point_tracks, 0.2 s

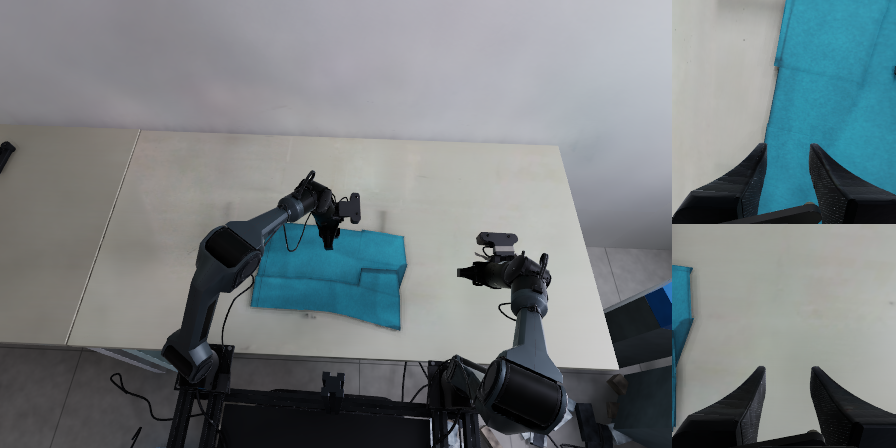R 356 120 970, -2 11 99, 100 5 1, 37. L -5 13 1109, 20 36 91, 2 93 -37, 38. Camera 1044, 1 -47 -88
0: (504.8, 274.1, 0.851)
1: (471.3, 272.9, 0.969)
2: (494.8, 274.1, 0.970)
10: (324.1, 211.7, 1.000)
11: (334.3, 238.4, 1.099)
12: (333.8, 218.9, 1.120)

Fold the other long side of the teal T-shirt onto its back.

0: (510.1, 270.8, 0.848)
1: (476.6, 268.7, 0.967)
2: (500.7, 270.0, 0.967)
10: (328.2, 206.9, 1.003)
11: (337.9, 235.0, 1.099)
12: (338.4, 215.6, 1.122)
